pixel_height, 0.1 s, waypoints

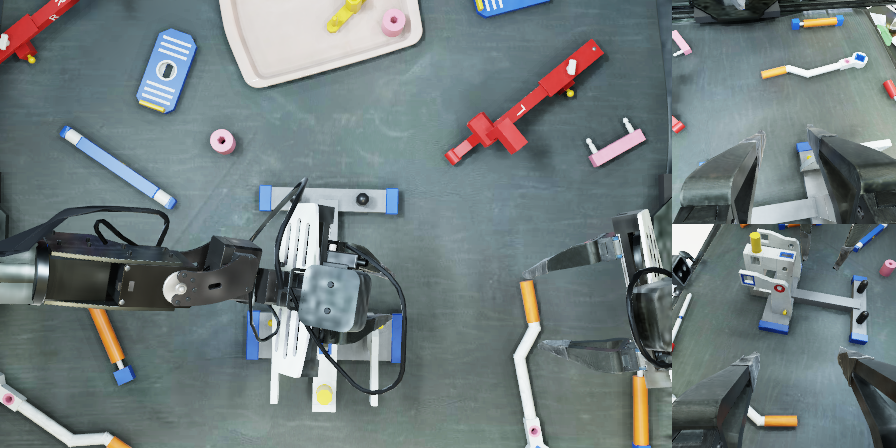R 204 694 -56, -84 52 -15, -20 -3 98, 59. L 55 718 -45, 83 55 -12, -11 -5 -99, 32. Camera 871, 2 100 3, 100 -2 0

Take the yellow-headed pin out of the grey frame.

R559303186493503516500 L397320147498528502499
